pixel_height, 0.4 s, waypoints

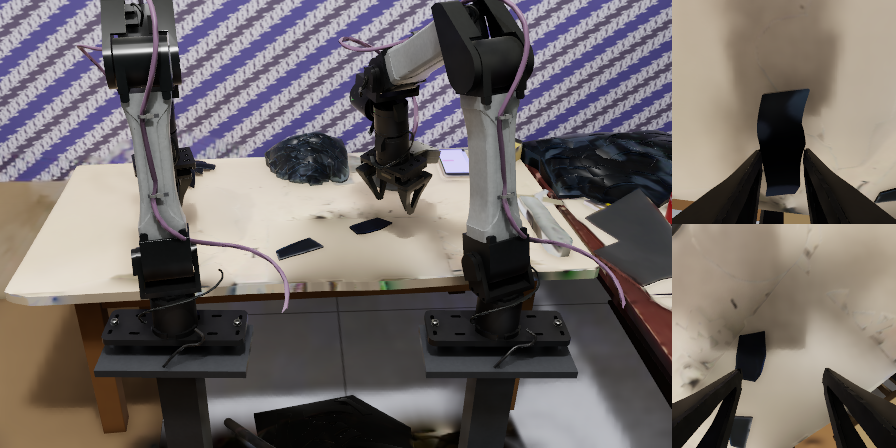R 107 608 1111, 9 99 10, 70 0 -71, 67. L -299 615 1114, -1 100 4, 94 0 33, 34. Camera 677, 0 51 86, 100 0 0

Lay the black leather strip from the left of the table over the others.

R460191092528456481501 L228191086505566503495
